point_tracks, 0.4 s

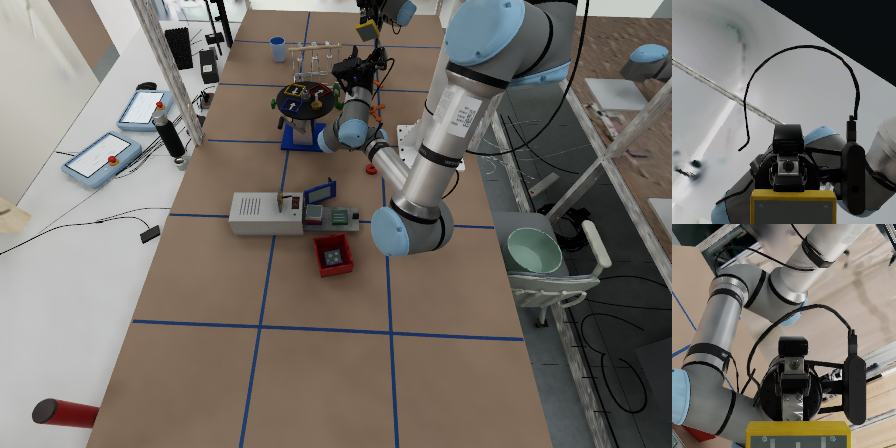R 96 -595 1042, -15 95 -26, -50 -30 -81, 56. L 92 -534 1021, 15 -95 26, 85 -1 -52, 72. Camera 1048, 1 -55 -83
0: (372.4, -2.1, 1.073)
1: (372.7, 37.9, 1.072)
2: (362.0, 18.8, 1.011)
10: (361.4, 78.8, 0.989)
11: (380.9, 40.6, 0.997)
12: (353.2, 49.2, 1.045)

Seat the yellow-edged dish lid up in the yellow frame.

0: (350.8, 5.9, 1.116)
1: (345.7, 45.9, 1.141)
2: (337.7, 40.8, 1.117)
10: (361.4, 78.8, 0.989)
11: (380.9, 40.6, 0.997)
12: (353.1, 49.3, 1.045)
